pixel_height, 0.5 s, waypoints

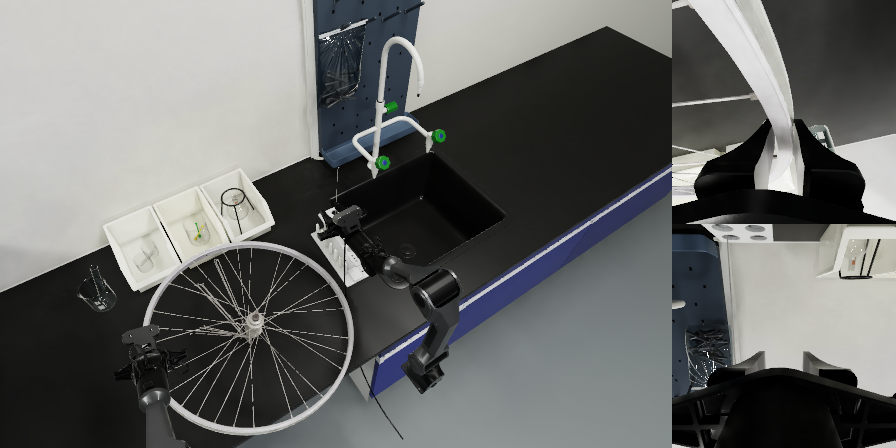R -17 1008 840, -55 1 84, -84 0 -55, 41. L -477 1102 418, -40 79 46, -88 -19 -44, 14. Camera 1235, 0 79 62, 100 0 0

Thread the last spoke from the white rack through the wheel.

R339194219501514501501 L148361133500500500495
